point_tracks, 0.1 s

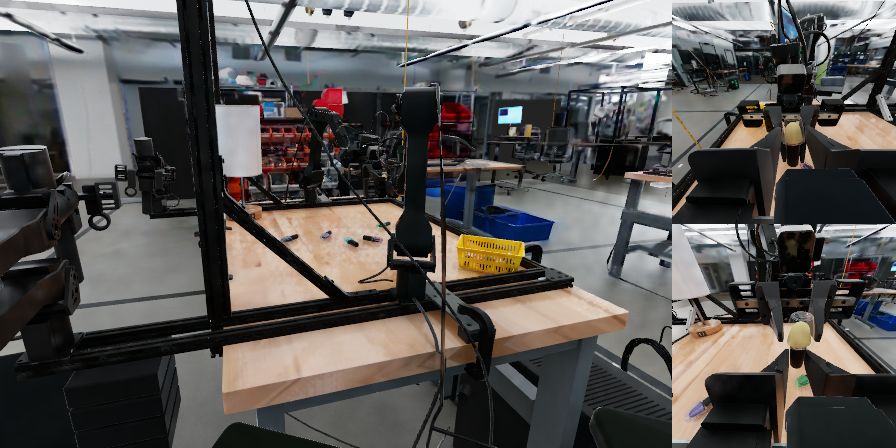R 149 -112 1114, -26 -6 96, 96 -7 26, 16. L 148 -144 1110, 26 38 -89, -96 8 -25, 26. Camera 351, 0 -96 -27
0: (400.0, 186.5, 0.999)
1: (378.1, 188.4, 1.110)
2: (388.6, 187.9, 1.119)
10: (369.9, 168.5, 1.216)
11: (376.4, 178.2, 1.104)
12: (390.0, 177.6, 1.116)

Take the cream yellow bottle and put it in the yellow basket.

0: (399.7, 186.6, 0.999)
1: (380.3, 188.4, 1.112)
2: (386.2, 188.1, 1.117)
10: (369.9, 168.5, 1.216)
11: (380.1, 178.1, 1.108)
12: (386.1, 177.8, 1.113)
